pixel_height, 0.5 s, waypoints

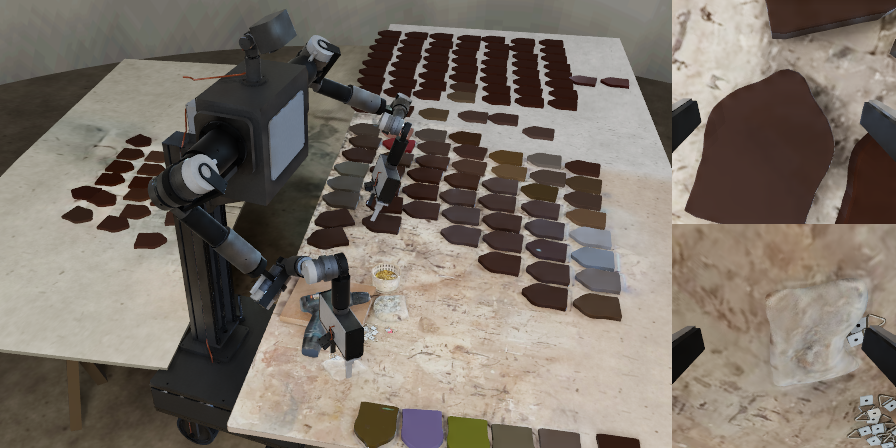R 11 1211 1188, 0 100 0, -42 0 91, 82. L 115 1212 1855, -33 95 -2, -9 0 100, 82. Camera 1267, 0 56 83, 100 0 0

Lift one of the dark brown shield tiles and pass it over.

L369217033499500500500
